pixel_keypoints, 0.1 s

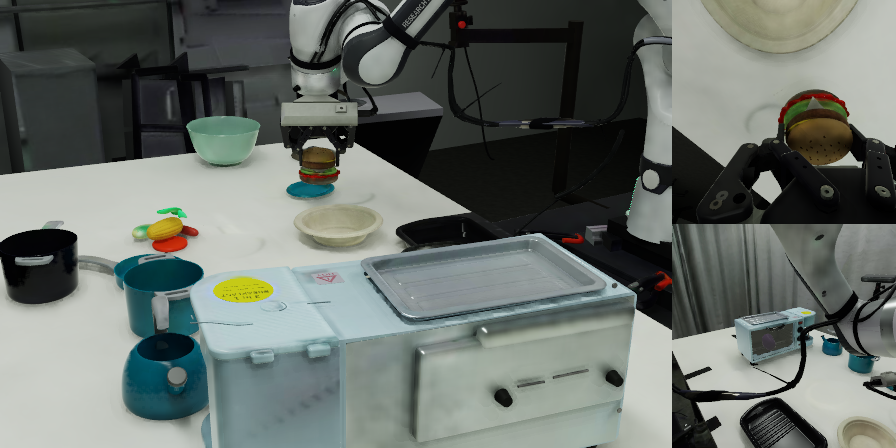R -32 -121 1626, 2 75 66, -100 0 2, 66. Camera 578, 0 -93 -36

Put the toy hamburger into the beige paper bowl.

R489334472502413475478412474
